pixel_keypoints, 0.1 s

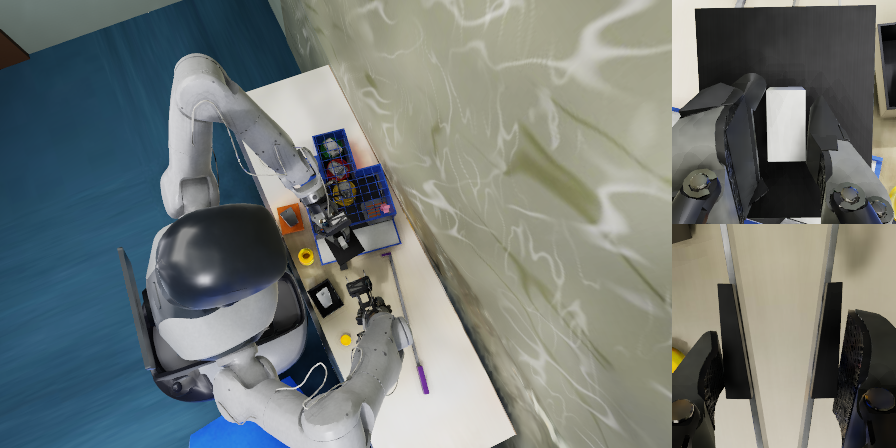R 101 254 1226, -12 -8 99, 93 -35 8, 52. L 16 47 1148, 49 79 36, -85 53 1, 17. Camera 1360, 1 -25 -97

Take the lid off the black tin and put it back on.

R549641541529620535548611534 L484474500502528500509522500
